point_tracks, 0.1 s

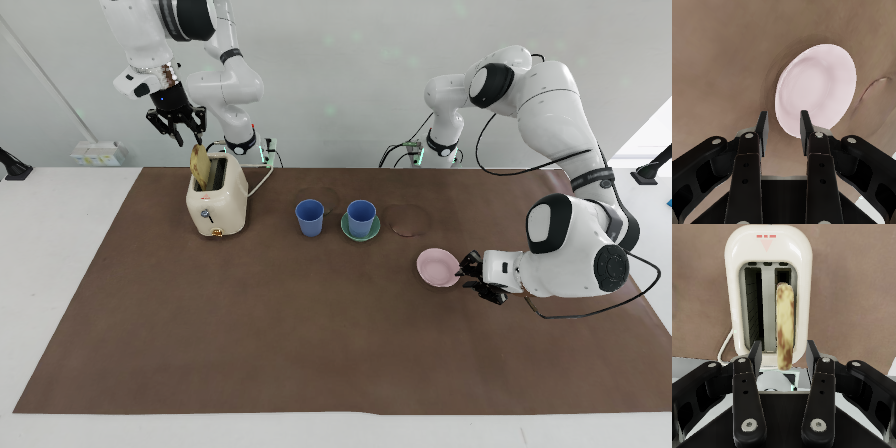R -391 -222 812, -1 59 81, -99 8 -7, 46. L 328 140 777, -25 22 94, -54 -84 5, 32. Camera 788, 1 -59 -81
0: (170.7, 99.8, 0.715)
1: (202.7, 140.2, 0.815)
2: (177.2, 141.7, 0.810)
10: (499.7, 276.1, 0.664)
11: (458.5, 270.3, 0.778)
12: (469.8, 287.4, 0.776)

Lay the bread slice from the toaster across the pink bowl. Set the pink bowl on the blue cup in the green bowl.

0: (170.7, 99.8, 0.715)
1: (202.7, 140.2, 0.815)
2: (177.4, 141.7, 0.810)
10: (501.5, 279.9, 0.663)
11: (459.8, 273.3, 0.777)
12: (470.4, 290.8, 0.774)
